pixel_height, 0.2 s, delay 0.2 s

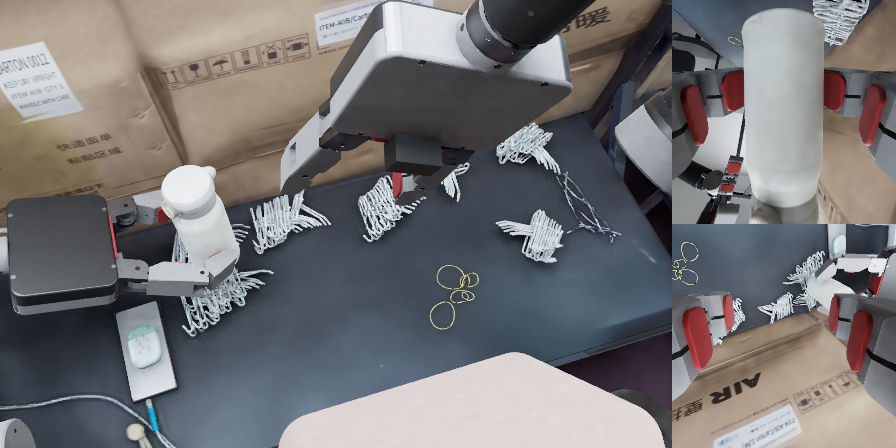R 13 547 286, -32 94 11, -95 -32 -3, 106. L -150 746 309, 90 37 25, -32 15 93, 45. Camera 897, 0 92 40, 100 0 0

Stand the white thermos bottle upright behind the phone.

R348183350 L108260079513457504457
